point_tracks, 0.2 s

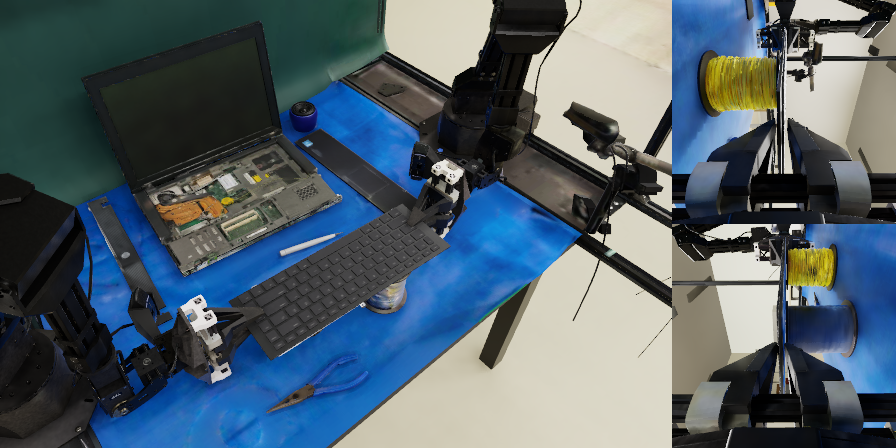R 129 -1 896, -73 50 -46, -1 68 74, 5. L -117 133 774, 81 -42 41, 1 -68 -73, 5. Camera 747, 0 -68 -73
0: (457.6, 189.9, 0.952)
1: (413.7, 218.3, 0.887)
2: (412.1, 228.3, 0.905)
10: (178.3, 359.1, 0.725)
11: (254.4, 311.1, 0.765)
12: (256.1, 320.6, 0.783)

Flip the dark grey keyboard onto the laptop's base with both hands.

0: (459.3, 185.1, 0.941)
1: (414.4, 214.2, 0.879)
2: (413.0, 222.3, 0.894)
10: (177.6, 354.7, 0.714)
11: (254.6, 306.3, 0.755)
12: (256.0, 314.1, 0.770)
